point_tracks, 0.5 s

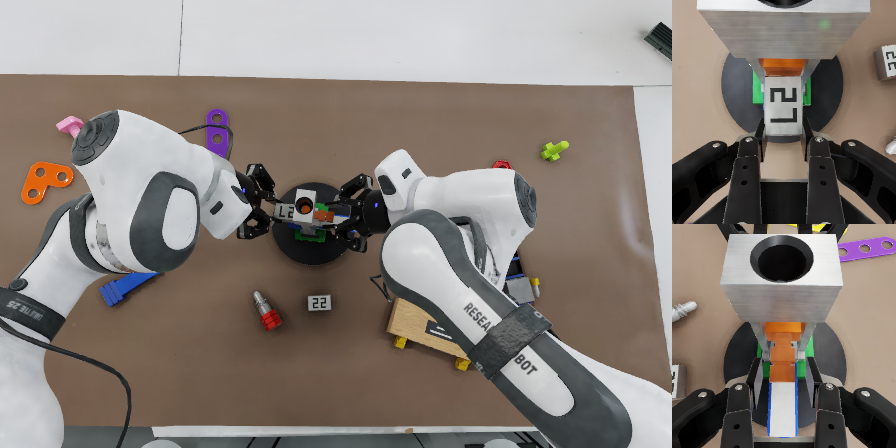R -10 -15 643, -68 4 73, 11 -98 16, 41. L -119 -24 655, 39 20 90, -11 98 -16, 33. Camera 765, 2 -16 -99
0: (379.0, 211.7, 0.555)
1: (328.8, 231.6, 0.638)
2: (332.4, 200.9, 0.648)
10: (235.3, 194.9, 0.547)
11: (273.8, 224.8, 0.651)
12: (277.6, 198.5, 0.660)

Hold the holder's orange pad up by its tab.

0: (379.9, 210.5, 0.547)
1: (330.1, 220.4, 0.633)
2: (331.3, 210.0, 0.636)
10: (235.5, 194.7, 0.547)
11: (275.1, 216.7, 0.654)
12: (276.6, 206.6, 0.657)
